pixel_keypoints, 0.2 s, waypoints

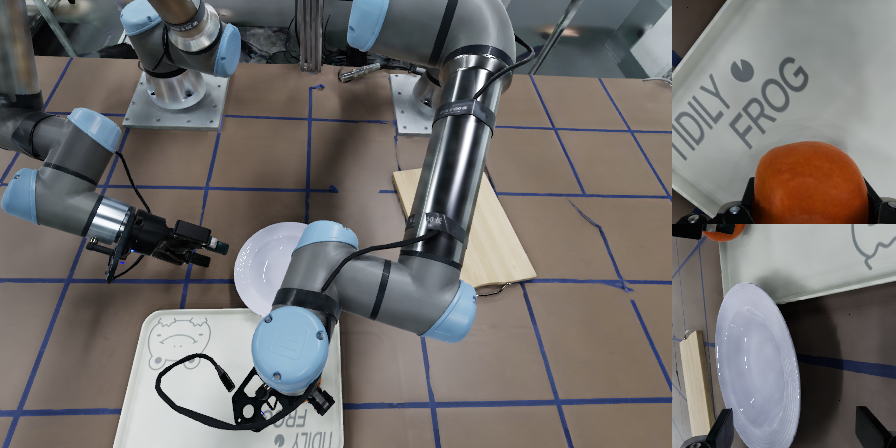R -234 65 688, 77 36 52, -63 35 69, 88. L -65 273 612, -6 49 87, -70 -64 32, 67. Camera 710, 6 -50 -87

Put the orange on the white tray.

R321518502395537501373560501 L461718508444696511484767501
